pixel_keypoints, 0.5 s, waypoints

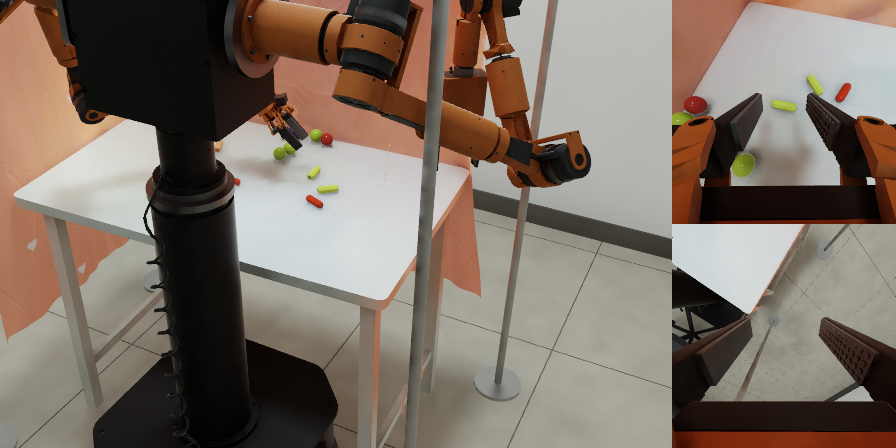R 226 -109 1595, -1 84 54, 98 -11 19, 72. L -89 -207 2059, 65 71 27, -21 51 -83, 50. Camera 1056, 0 -84 -55

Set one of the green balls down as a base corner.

R623329500595418500640411500 L423315499454376511454360508
